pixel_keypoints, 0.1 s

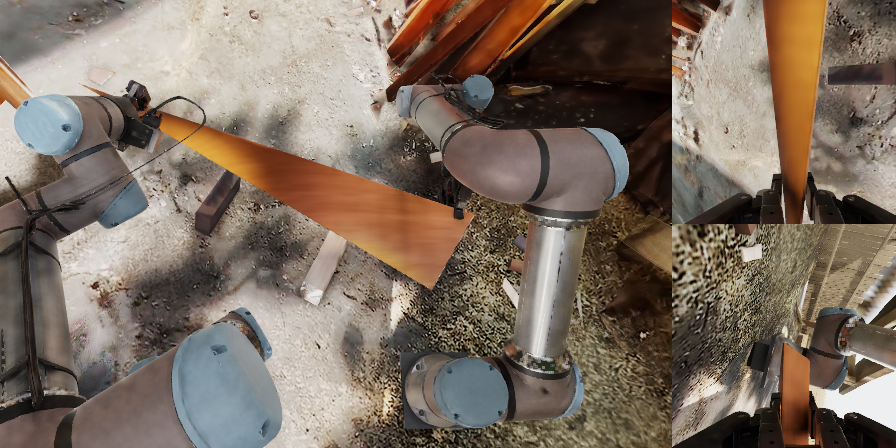R 296 -20 979, -12 95 -29, 27 -25 -93, 25. L -394 -225 810, -5 -31 95, -45 86 26, 24. Camera 1076, 5 -37 -93

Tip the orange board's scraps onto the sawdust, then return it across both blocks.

R616423500612490489616487512 L279340521308343514310330522
